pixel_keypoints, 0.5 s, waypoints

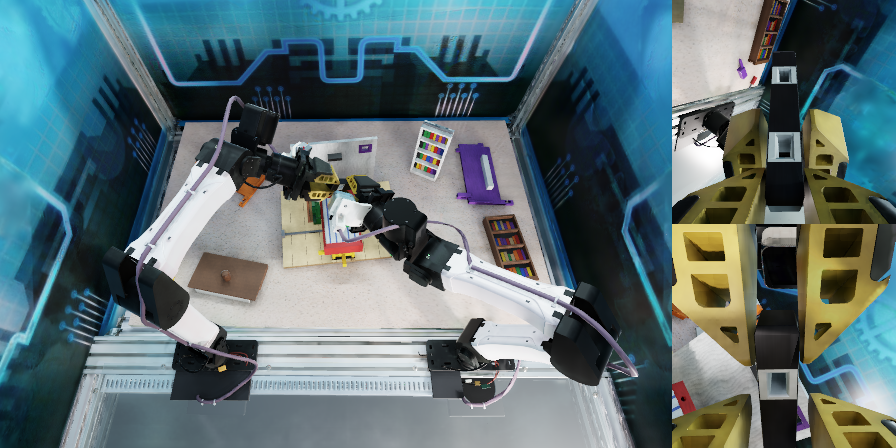R 26 -79 777, -55 -66 51, 40 -75 -53, 26. L -8 -79 753, 91 24 34, 40 -75 -53, 16. Camera 942, -2 -48 -88

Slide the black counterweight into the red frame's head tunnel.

R559517480519470480527447483 L418401428482425435478432433
